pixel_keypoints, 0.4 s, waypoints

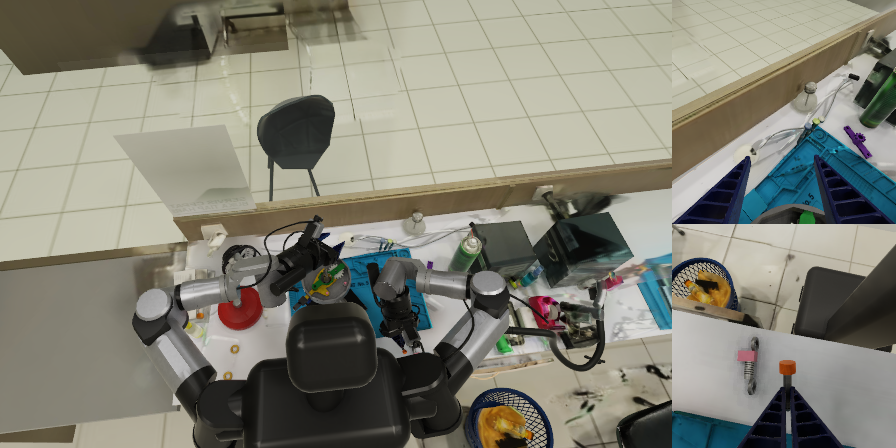R 210 386 1209, 22 86 45, -93 32 -16, 6. L -2 44 1146, 60 -38 71, 78 45 -42, 55. Camera 1323, -2 -51 -86

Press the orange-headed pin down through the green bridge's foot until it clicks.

R574597493570646484565645487 L474547500508529502491514498
